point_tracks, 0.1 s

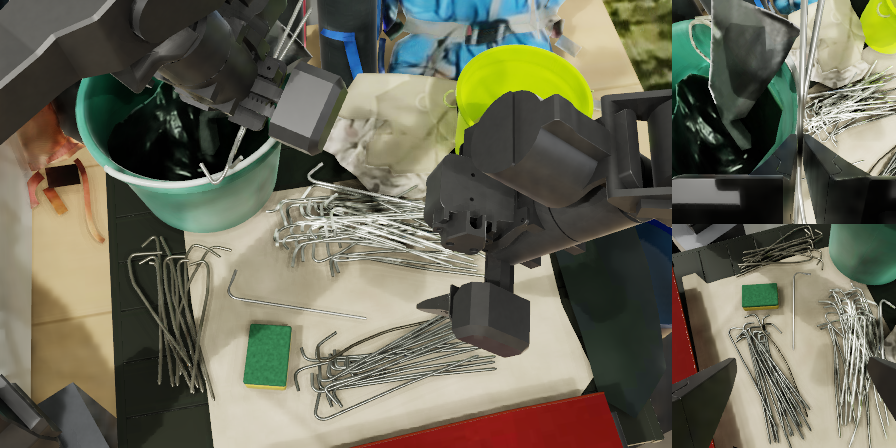R 85 29 635, -58 29 76, 13 -88 45, 86. L -74 -108 646, 18 10 98, 90 39 -20, 2. Camera 768, 0 -46 -89
0: (545.5, 214.9, 0.544)
1: (429.9, 314.8, 0.611)
2: (438.6, 203.7, 0.659)
10: (203.3, 57.5, 0.528)
11: (263.0, 105.3, 0.643)
12: (241.0, 96.3, 0.648)

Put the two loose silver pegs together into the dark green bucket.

0: (467.7, 252.4, 0.572)
1: (370.1, 348.6, 0.639)
2: (378.7, 239.4, 0.687)
10: (164.9, 26.9, 0.544)
11: (214.4, 72.9, 0.663)
12: (192.7, 71.0, 0.664)
